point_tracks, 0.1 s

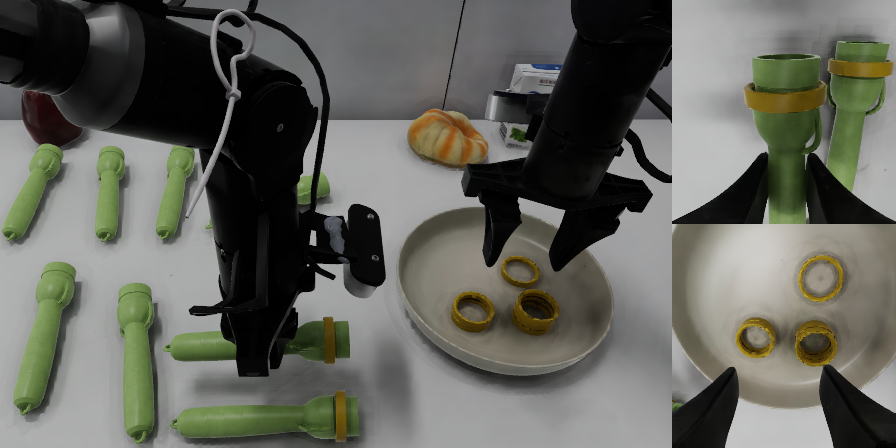R 166 23 469, -10 76 64, 99 9 5, 52. L -56 98 442, -3 76 65, 3 65 -76, 21. Camera 429, 1 -73 -68
0: (578.8, 132.1, 0.392)
1: (484.6, 247.0, 0.467)
2: (564.5, 254.2, 0.471)
10: (258.4, 234.8, 0.363)
11: (266.3, 363.4, 0.426)
12: (269.4, 323.1, 0.457)

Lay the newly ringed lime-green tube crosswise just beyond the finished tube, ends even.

0: (590.0, 138.0, 0.392)
1: (499.6, 251.5, 0.471)
2: (580.1, 256.9, 0.472)
10: (264.6, 250.8, 0.372)
11: (270.7, 363.3, 0.444)
12: (272.2, 338.6, 0.462)
